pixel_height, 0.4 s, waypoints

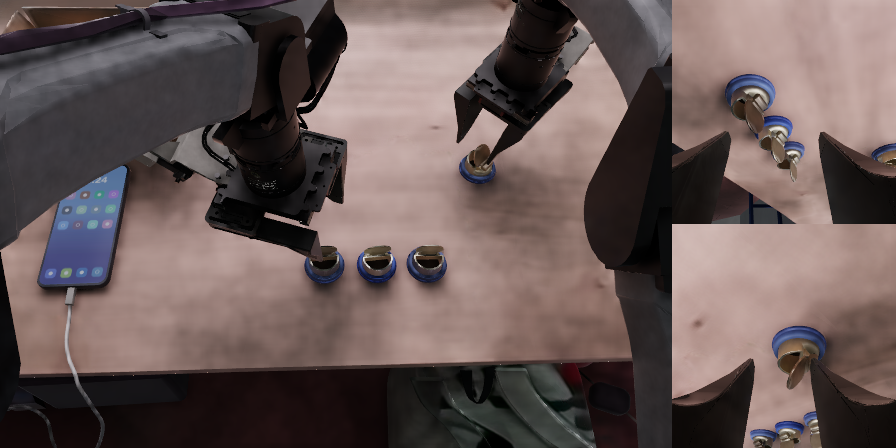R 172 510 423, -1 100 6, 73 5 -68, 41. L -18 483 292, 4 99 10, 31 -11 94, 66. Camera 544, 0 86 52, 100 0 0

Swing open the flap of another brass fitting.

R482141036500500500501 L299177071510543508500
